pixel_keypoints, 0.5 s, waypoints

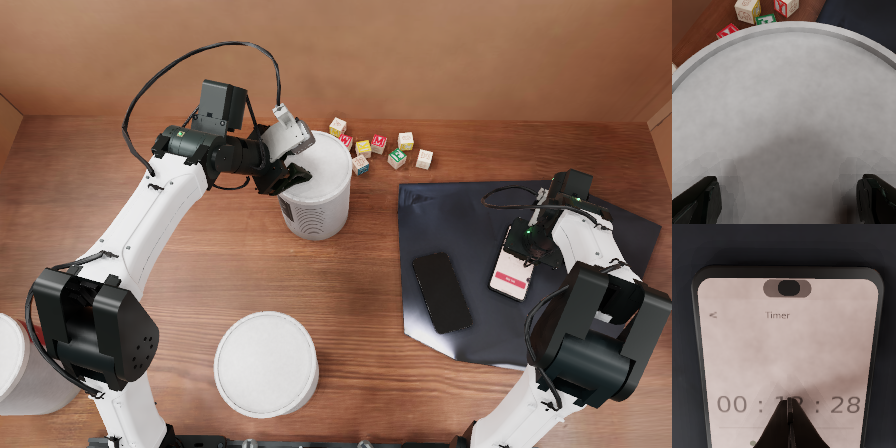R 382 58 873, 9 27 96, 90 39 -19, 0. L -67 -106 761, 65 0 76, 42 83 -36, 56. Camera 856, -1 -41 -91

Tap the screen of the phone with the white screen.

R709520485681541486690547486 L410404512469442513455398512
